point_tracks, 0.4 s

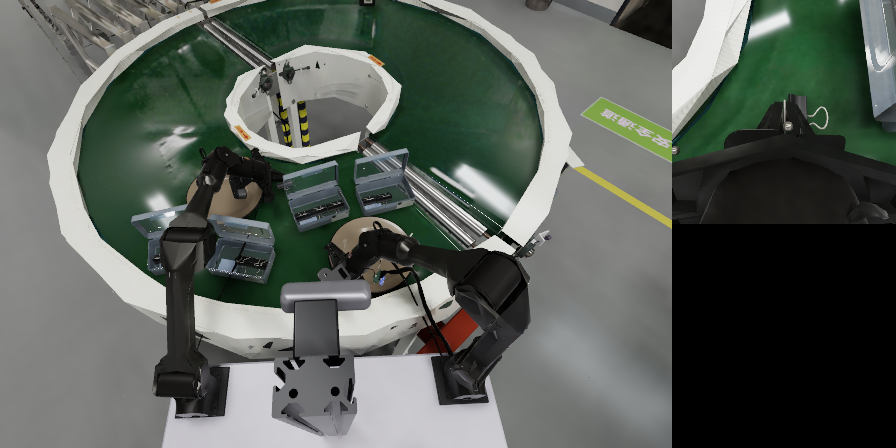R -4 154 904, -40 50 77, 56 80 -22, 2. L -167 -143 1077, 57 8 82, 37 86 -35, 2. Camera 877, -2 -54 -84
0: (354.9, 264.4, 0.812)
1: (332.0, 279.7, 0.906)
2: (336.8, 286.8, 0.902)
10: (252.2, 169.3, 0.979)
11: (283.1, 180.5, 1.073)
12: (280.9, 174.7, 1.081)

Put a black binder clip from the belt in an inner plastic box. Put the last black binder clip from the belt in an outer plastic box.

0: (351.6, 264.5, 0.794)
1: (328.2, 282.2, 0.885)
2: (332.6, 288.8, 0.880)
10: (250.7, 167.6, 0.971)
11: (282.0, 179.7, 1.064)
12: (280.0, 174.5, 1.072)
